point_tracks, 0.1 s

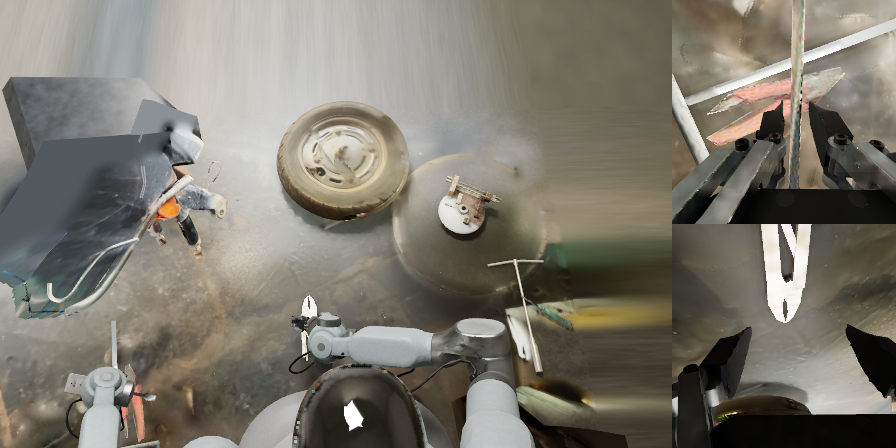R -72 268 1510, -19 -3 98, -98 -2 -19, 74. L -597 456 1430, -27 30 91, 18 -92 36, 19. Camera 1612, 0 -37 -93
0: (317.5, 325.9, 1.392)
1: (327.1, 316.7, 1.519)
2: (295.0, 317.0, 1.501)
10: (112.7, 390.0, 1.320)
11: (120.2, 383.3, 1.437)
12: (115.4, 398.2, 1.423)

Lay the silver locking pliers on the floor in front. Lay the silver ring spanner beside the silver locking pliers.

0: (318.6, 326.0, 1.392)
1: (328.6, 316.9, 1.519)
2: (296.1, 317.3, 1.502)
10: (112.8, 390.0, 1.320)
11: (119.1, 386.9, 1.434)
12: (116.7, 394.4, 1.426)
